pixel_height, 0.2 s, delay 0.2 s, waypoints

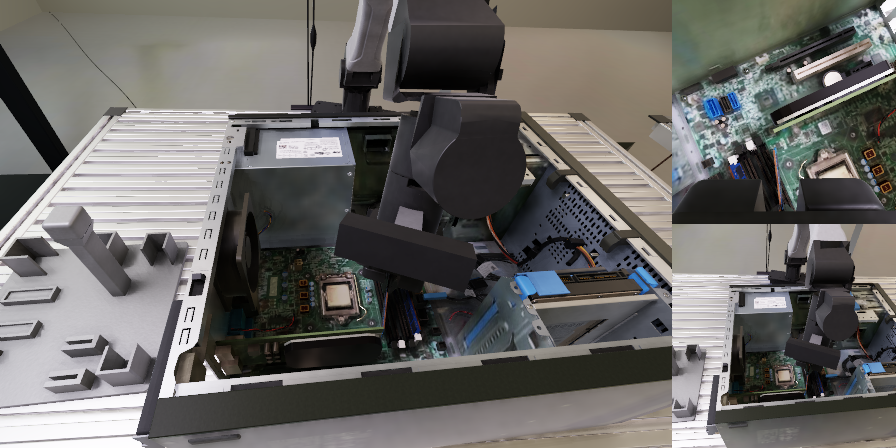R 78 321 209, -12 92 -38, -95 1 31, 2. Camera 382, 3 73 69, 100 -5 0

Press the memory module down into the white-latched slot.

R386295020506502499498
